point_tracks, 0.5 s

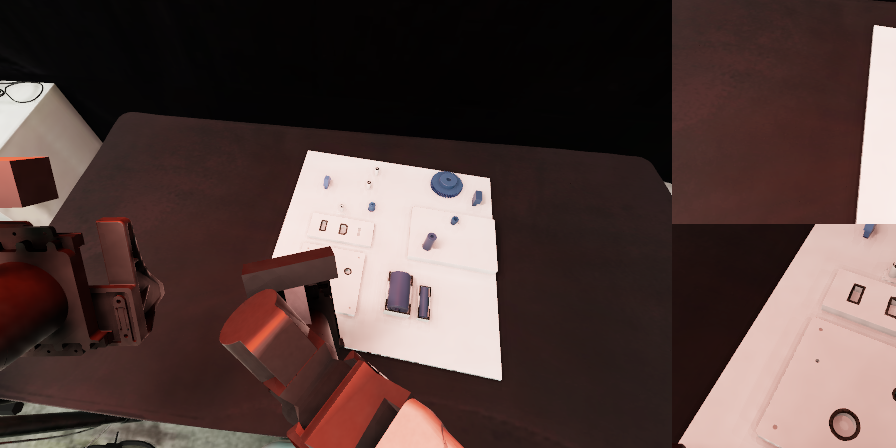R -46 135 473, -18 -30 94, 97 -20 13, 30. L -216 70 325, -2 -28 96, 100 -1 2, 73. Camera 528, 1 -53 -85
0: (313.9, 379.8, 0.361)
1: (286.5, 322.1, 0.470)
2: (320.9, 313.9, 0.476)
10: (1.6, 385.5, 0.210)
11: (165.3, 293.8, 0.326)
12: (70.2, 295.0, 0.324)

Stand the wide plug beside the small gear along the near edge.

0: (370.1, 325.8, 0.331)
1: (328.2, 269.7, 0.437)
2: (365.1, 264.7, 0.444)
